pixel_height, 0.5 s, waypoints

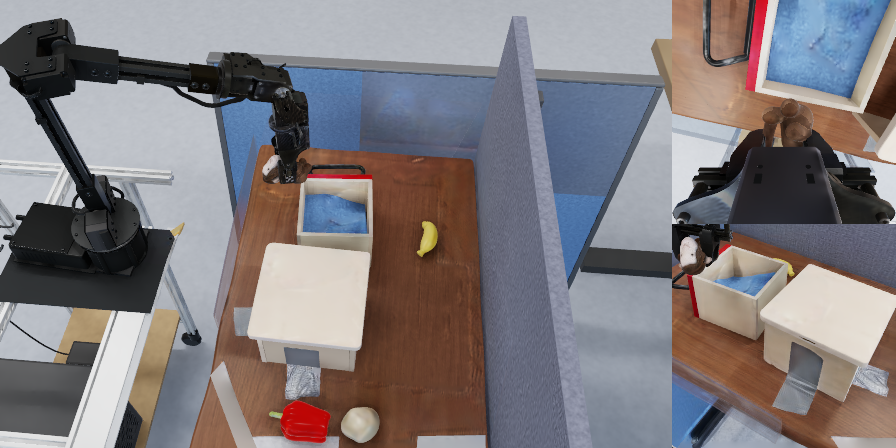R -80 687 605, -1 100 -1, 18 -1 -98, 30. Camera 834, -1 81 59, 100 1 0

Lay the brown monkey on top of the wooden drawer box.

R303248141501466499470
